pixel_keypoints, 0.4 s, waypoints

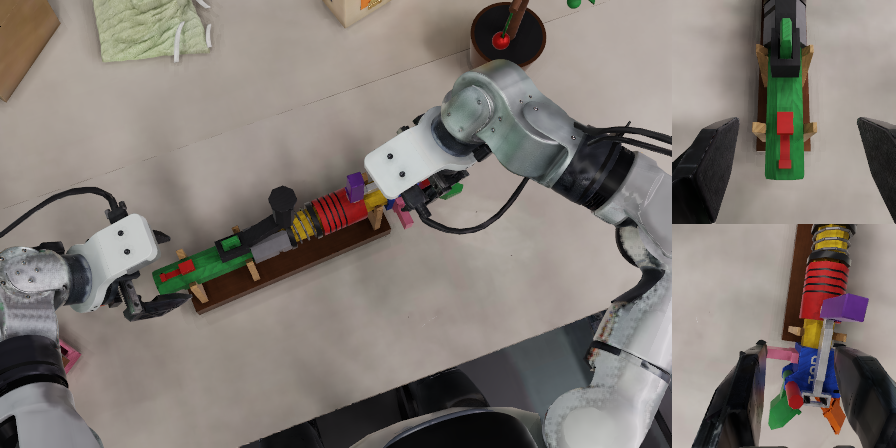R 70 -39 803, -41 42 81, -54 -83 16, 37. L -177 50 813, 65 -4 76, 40 86 -30, 66. Camera 940, 0 -30 -96

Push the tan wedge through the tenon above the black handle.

R730411559709482578667433571
